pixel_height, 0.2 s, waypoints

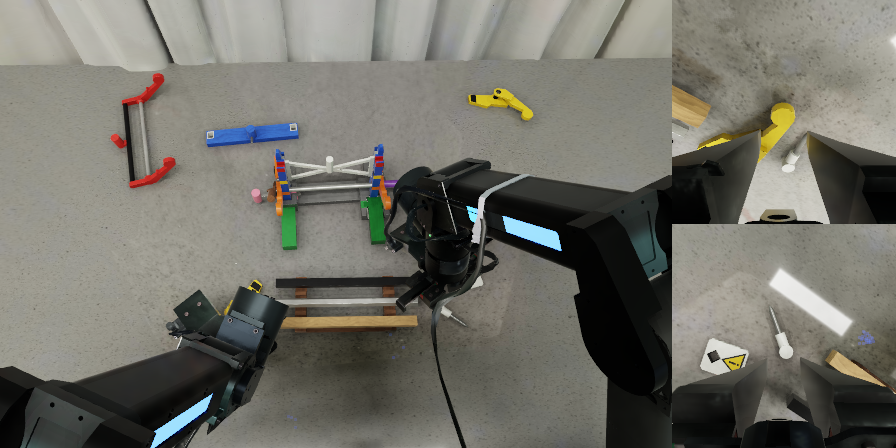R 167 708 167, 14 96 -25, -81 -3 -59, 29. L -148 709 86, -20 95 23, -75 0 -66, 34. Camera 761, 0 93 38, 100 0 0

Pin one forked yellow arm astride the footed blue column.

R442298050501493500501 L234351051500499500501
